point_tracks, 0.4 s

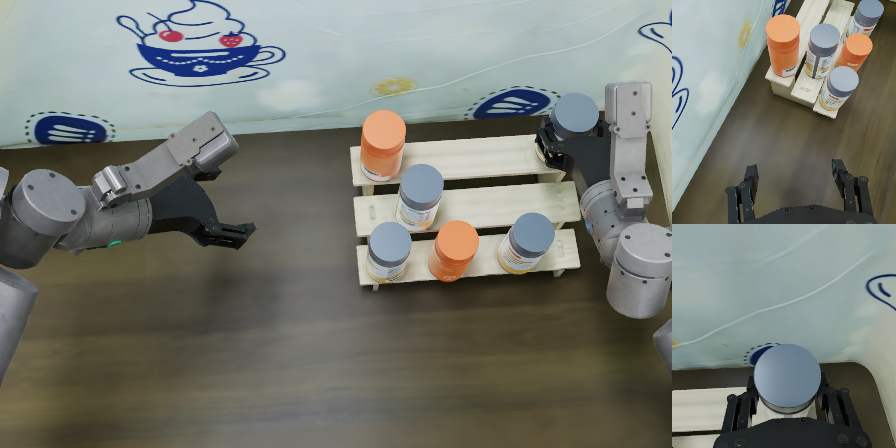R 283 -119 1055, -7 -65 76, 100 -7 3, 52. L -119 -25 970, 57 -9 82, 53 80 -28, 72. Camera 1177, 0 -33 -94
0: (601.3, 186.5, 0.964)
1: (541.8, 126.9, 1.054)
2: (601.1, 122.8, 1.056)
10: (147.5, 209.7, 0.872)
11: (249.2, 235.0, 0.957)
12: (208.2, 169.0, 0.983)

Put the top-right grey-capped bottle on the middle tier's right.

0: (616.5, 212.8, 0.948)
1: (558.8, 149.7, 1.038)
2: (610.9, 146.0, 1.040)
10: (147.6, 209.9, 0.872)
11: (249.3, 235.2, 0.957)
12: (208.0, 168.9, 0.983)
